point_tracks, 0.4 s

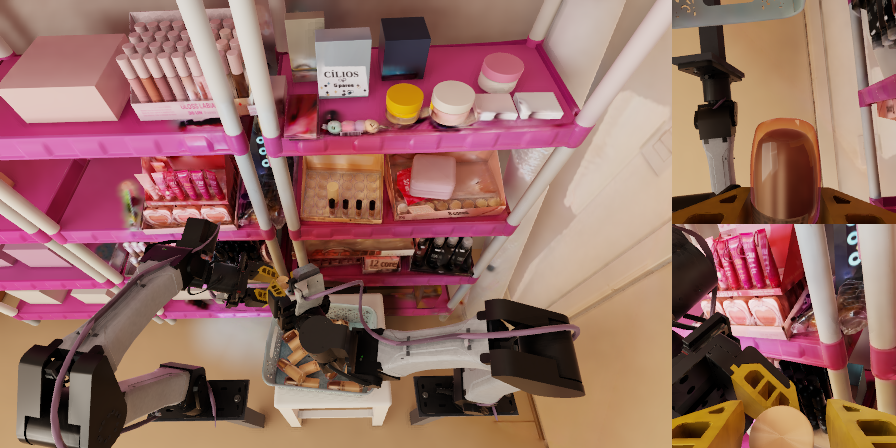R -100 113 690, -54 -63 55, 83 -30 47, 36. L -128 135 737, 90 26 36, 7 -89 46, 27. Camera 742, -2 -55 -84
0: (316.4, 330.2, 0.624)
1: (271.8, 287.0, 0.676)
2: (297.6, 276.1, 0.703)
10: (216.7, 276.6, 0.694)
11: (276.6, 277.8, 0.748)
12: (273.2, 299.3, 0.727)

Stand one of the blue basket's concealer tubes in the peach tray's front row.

0: (315.2, 330.8, 0.627)
1: (276.1, 285.9, 0.686)
2: (291.2, 279.2, 0.701)
10: (216.7, 276.5, 0.694)
11: (276.1, 280.9, 0.745)
12: (273.7, 295.9, 0.730)
